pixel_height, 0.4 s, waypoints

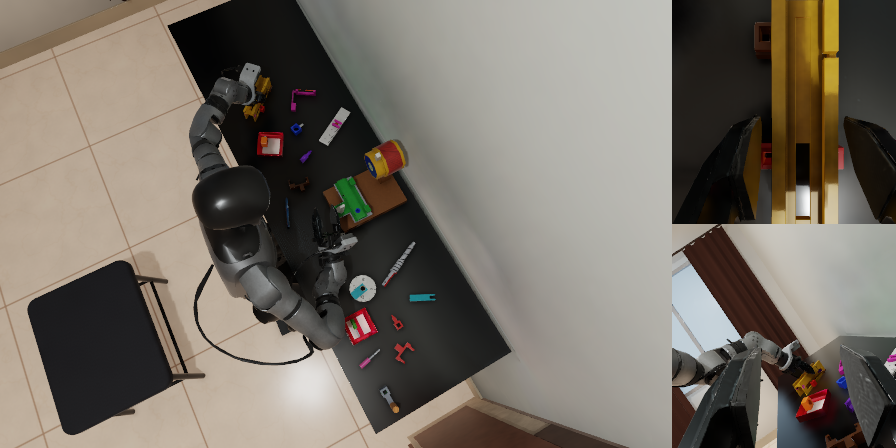R -32 1070 345, -14 -40 91, 75 55 36, 47. L -260 1217 779, 16 86 48, 95 0 -32, 49. Camera 1257, 0 96 28, 100 0 0

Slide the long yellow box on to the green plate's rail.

R325210187500500500501 L257097038500500500501
